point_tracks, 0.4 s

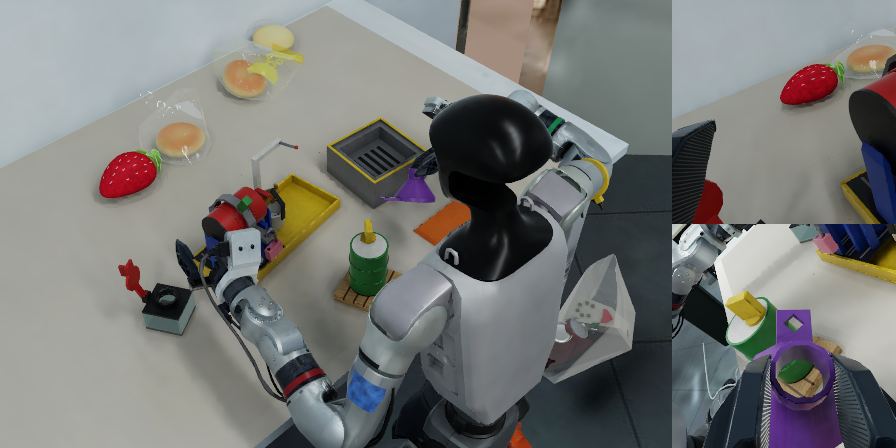R 135 -88 1397, -82 55 -19, -30 -12 95, 26. L -201 27 1282, -51 -64 57, 80 -12 59, 81. Camera 1089, 0 -70 -72
0: (473.3, 133.3, 1.420)
1: (422.4, 171.9, 1.376)
2: (411.7, 170.2, 1.419)
10: (240.1, 295.3, 1.213)
11: (233.7, 237.0, 1.311)
12: (174.9, 245.8, 1.252)

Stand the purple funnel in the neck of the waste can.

0: (448.2, 136.5, 1.431)
1: (397.1, 163.1, 1.369)
2: (389.3, 168.9, 1.401)
10: (242.1, 294.0, 1.211)
11: (255.5, 235.2, 1.311)
12: (196.8, 224.5, 1.252)
